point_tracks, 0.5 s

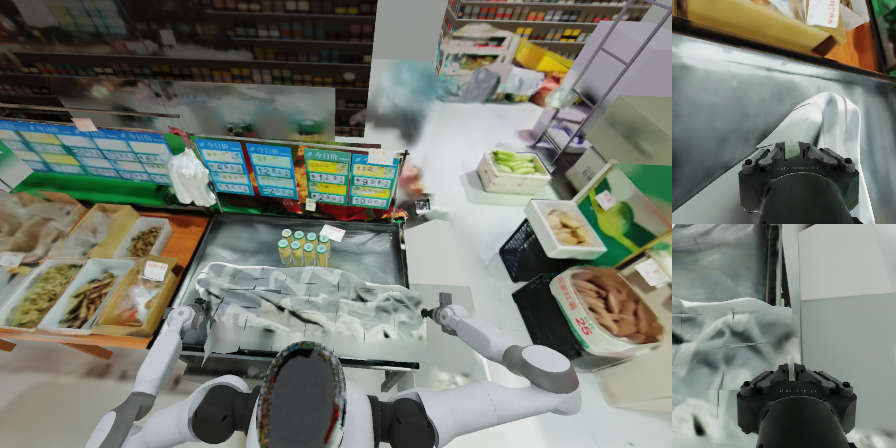R 402 408 1261, -8 24 97, 99 13 4, 9. L -625 377 1288, -22 8 97, 17 -98 11, 21. Camera 1323, 1 -63 -77
0: (433.9, 314.2, 1.145)
1: (419.8, 311.8, 1.260)
2: (426.0, 312.5, 1.262)
10: (196.5, 309.5, 1.171)
11: (204.7, 299.4, 1.291)
12: (202.8, 308.1, 1.286)

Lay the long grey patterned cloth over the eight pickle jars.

0: (434.5, 314.8, 1.151)
1: (421.4, 312.4, 1.266)
2: (425.6, 312.9, 1.267)
10: (196.7, 309.6, 1.172)
11: (204.3, 301.7, 1.290)
12: (203.4, 306.0, 1.288)
